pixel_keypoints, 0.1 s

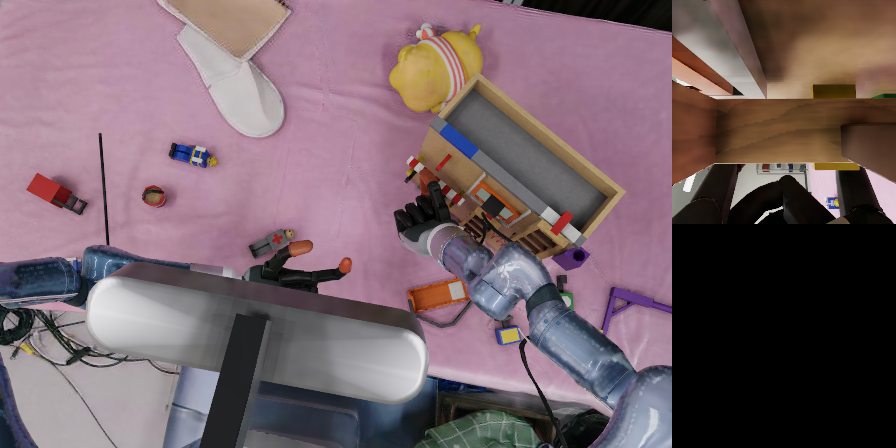R 139 -82 985, -32 -93 18, 0 19 98, 11, tips 28 107 107, 23 118 136, 4 69 73, -14 77 67, -32 79 67. L -14 45 858, 67 -52 -53, 73 35 58, 60, tips -17 83 130, -3 136 152, 7 71 81, 25 77 72, 45 80 77. Camera 1111, 0 -18 -98

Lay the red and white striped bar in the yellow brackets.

R612530507587423512585428501t500500500i500500500l500500500 L437607500513562502467532498t500501499i500499500r500500500
